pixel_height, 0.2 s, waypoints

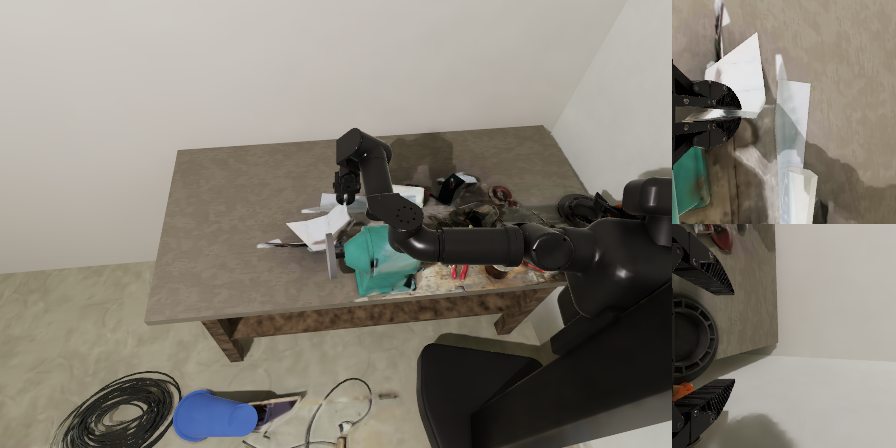R 963 1040 889, -4 26 97, 100 0 4, 105. L 33 1035 848, -3 97 24, 100 3 1, 9. Camera 1206, 0 81 59, 100 0 0

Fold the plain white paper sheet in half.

L346193215505499497491
